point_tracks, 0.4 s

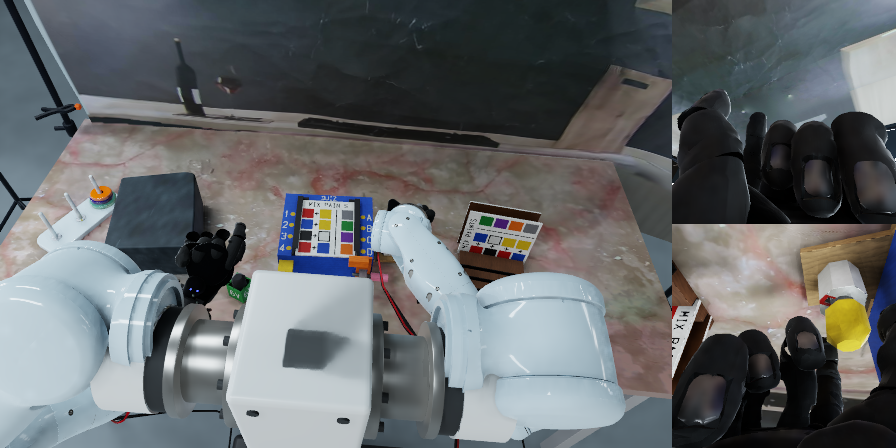R 127 21 1077, -42 42 81, -70 42 -58, 39, tips -37 -116 202, -11 -165 193, -7 -127 124, 12 -123 117, 18 -112 91. L -175 20 841, 58 -47 67, 2 -81 -58, 28, tips -9 128 210, 7 154 199, 4 121 123, 13 120 110, 28 119 94. Camera 915, 3 -64 -77
0: (419.2, 210.2, 0.980)
1: (398.2, 227.5, 1.094)
2: (382.2, 238.4, 1.060)
3: (-0.037, -0.116, 0.202)
4: (-0.011, -0.165, 0.193)
5: (-0.007, -0.127, 0.124)
6: (0.012, -0.123, 0.117)
7: (0.018, -0.112, 0.091)
10: (187.7, 270.3, 0.761)
11: (238.5, 224.3, 0.827)
12: (241.2, 245.3, 0.855)
13: (-0.009, 0.128, 0.210)
14: (0.007, 0.154, 0.199)
15: (0.004, 0.121, 0.123)
16: (0.013, 0.120, 0.110)
17: (0.028, 0.119, 0.094)

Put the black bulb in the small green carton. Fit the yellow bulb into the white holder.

0: (437.0, 215.9, 0.906)
1: (413.1, 233.0, 1.021)
2: (395.4, 245.8, 0.986)
10: (187.6, 270.3, 0.761)
11: (238.3, 223.7, 0.827)
12: (241.3, 245.8, 0.856)
14: (0.008, 0.153, 0.199)
